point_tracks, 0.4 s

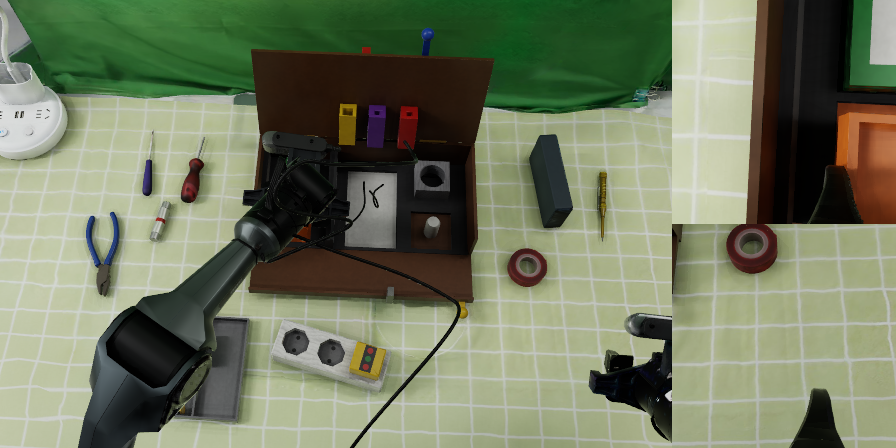R 354 163 863, 3 -17 98, 100 6 -2, 47. L -61 -24 1060, -10 8 99, 99 11 10, 46. Camera 1027, 0 -42 -91
0: (678.3, 403.8, 0.744)
1: (605.9, 360.0, 0.863)
2: (663.0, 363.5, 0.862)
10: (298.4, 198.8, 0.941)
11: (316.5, 210.3, 1.063)
12: (271.5, 205.4, 1.057)

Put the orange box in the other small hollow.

0: (677.9, 402.8, 0.746)
1: (605.1, 359.9, 0.865)
2: (663.0, 363.6, 0.864)
10: (298.5, 202.0, 0.955)
11: (314.0, 212.2, 1.077)
12: (274.5, 208.1, 1.071)
